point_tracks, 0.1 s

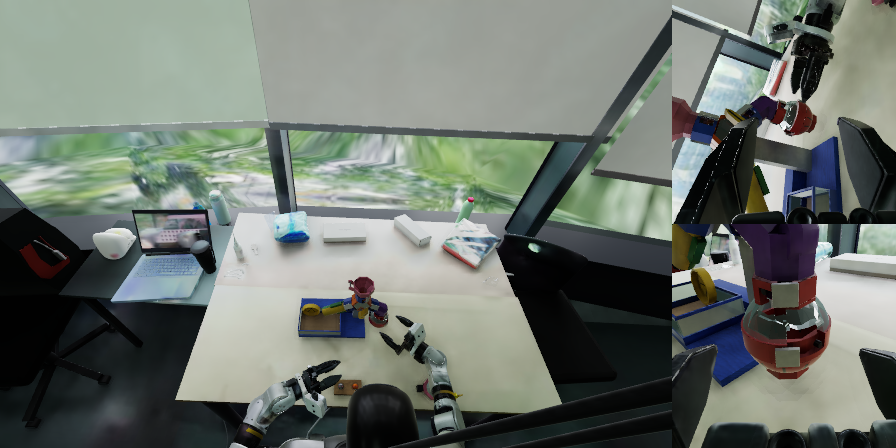R 181 340 998, -71 -46 54, 71 -46 54, 81. L 5 403 826, 89 -23 39, 7 92 39, 44. Camera 1016, 0 -70 -71
0: (421.6, 351.5, 0.934)
1: (380.9, 336.7, 0.971)
2: (399.6, 317.1, 1.025)
10: (296.4, 390.7, 0.780)
11: (338.5, 379.4, 0.839)
12: (336.9, 362.4, 0.814)

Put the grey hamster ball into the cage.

0: (421.6, 351.5, 0.934)
1: (380.9, 336.8, 0.971)
2: (399.6, 317.1, 1.026)
10: (296.5, 387.6, 0.779)
11: (336.7, 381.9, 0.843)
12: (337.1, 362.0, 0.828)
